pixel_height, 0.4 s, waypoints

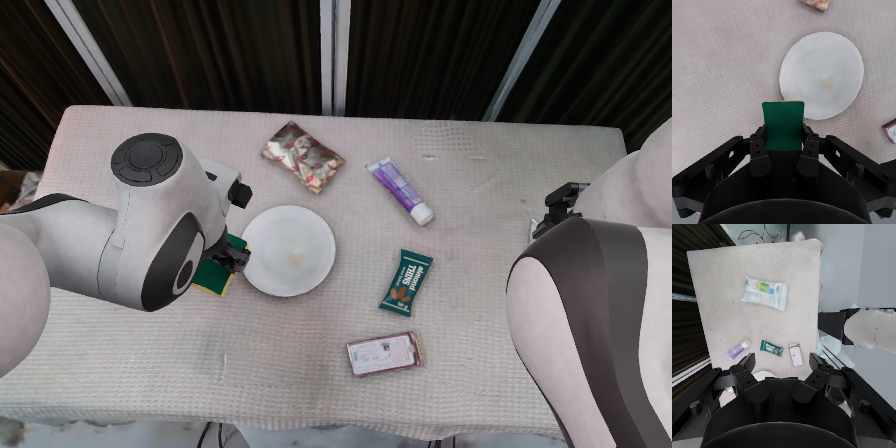R 234 514 154, 0 100 5, -6 5 -100, 85. L -186 749 251, 0 100 2, 92 1 -40, 48. Camera 848, 1 92 38, 100 -1 0

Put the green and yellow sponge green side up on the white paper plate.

R546275333 L270241081497500500460
